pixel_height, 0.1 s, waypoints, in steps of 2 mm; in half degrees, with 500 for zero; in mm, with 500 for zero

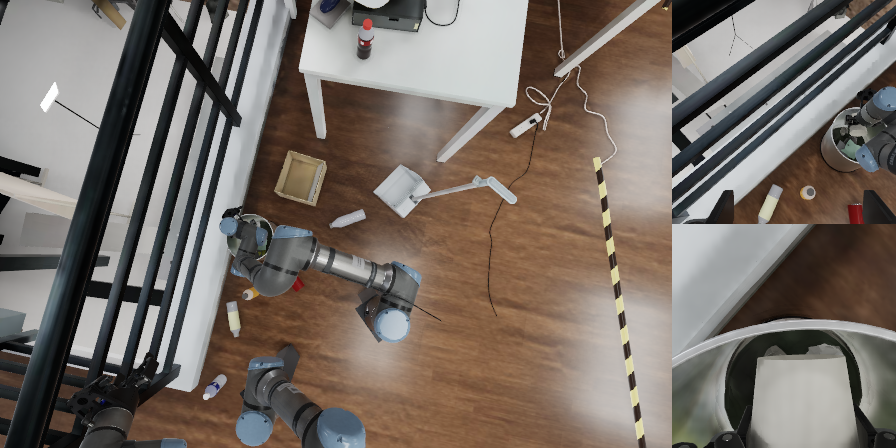R -455 1599 133, -3 100 4, 86 0 51, 64. L -530 862 -288, -28 87 40, 81 0 58, 88. Camera 1837, 0 99 10, 100 0 0

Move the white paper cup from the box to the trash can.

R248230115500500500460
